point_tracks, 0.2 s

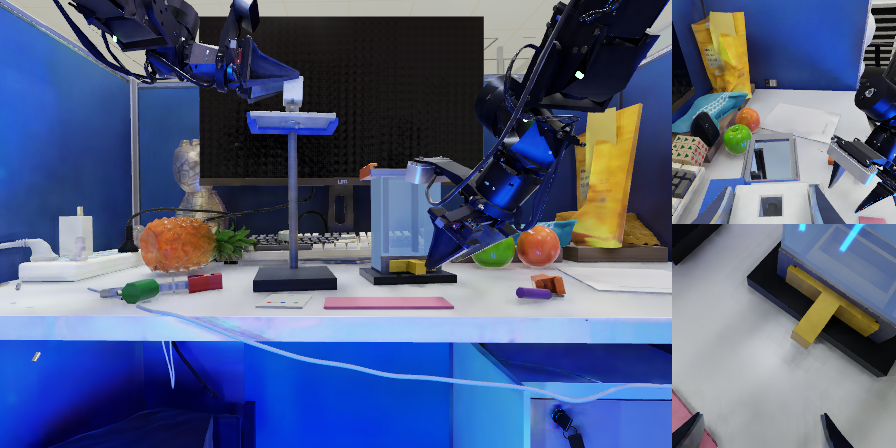R 137 43 484, -40 74 54, 72 -11 68, 57. L -65 -210 565, 99 11 13, 13 3 -99, 38. Camera 99, -1 -100 -2
0: (508.4, 181.2, 0.419)
1: (429.4, 264.3, 0.458)
2: (462.4, 253.4, 0.511)
10: (205.4, 65.4, 0.549)
11: (291.2, 71.6, 0.536)
12: (290.5, 85.2, 0.594)

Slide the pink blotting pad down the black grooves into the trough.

0: (515.6, 173.3, 0.419)
1: (438.2, 263.3, 0.437)
2: (461.8, 250.7, 0.505)
10: (205.4, 65.3, 0.549)
11: (291.2, 73.0, 0.542)
12: (290.6, 84.1, 0.588)
